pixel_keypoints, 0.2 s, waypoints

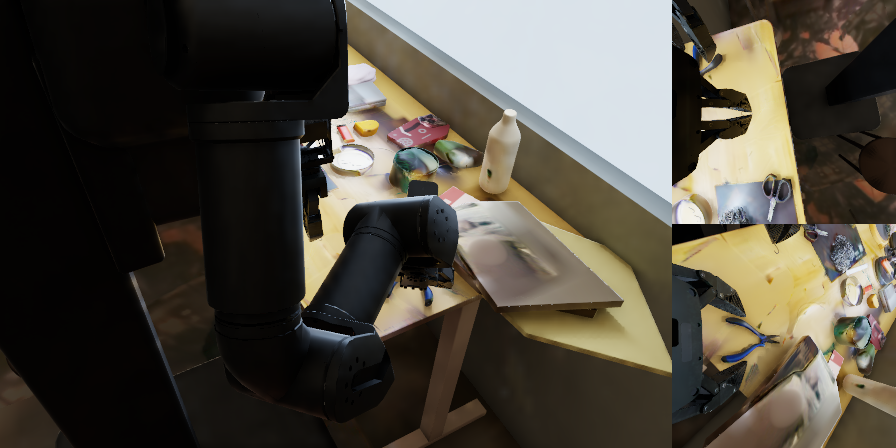R 139 109 1013, 7 30 95, 99 11 -11, 84. L -46 23 1058, 5 74 67, -30 -63 72, 6. Camera 783, 0 -74 -68

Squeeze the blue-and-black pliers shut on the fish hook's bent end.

R576566508544582507601592507 L478446498484512495488521499
